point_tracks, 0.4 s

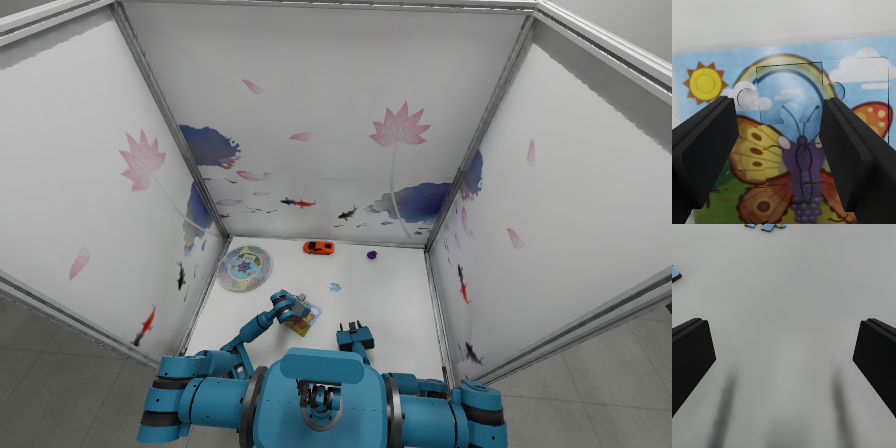R 62 457 1234, -14 -18 97, 99 -12 12, 72. L -165 397 1310, 20 40 90, 79 47 -38, 44. Camera 1294, 1 -65 -76
0: (355.3, 341.2, 1.117)
1: (339.8, 327.1, 1.229)
2: (359.7, 323.7, 1.239)
10: (293.2, 303.4, 1.203)
11: (306.7, 310.9, 1.298)
12: (296.7, 303.0, 1.323)

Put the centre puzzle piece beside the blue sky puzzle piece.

10: (293.7, 303.8, 1.206)
11: (307.0, 311.2, 1.301)
12: (297.1, 303.4, 1.326)
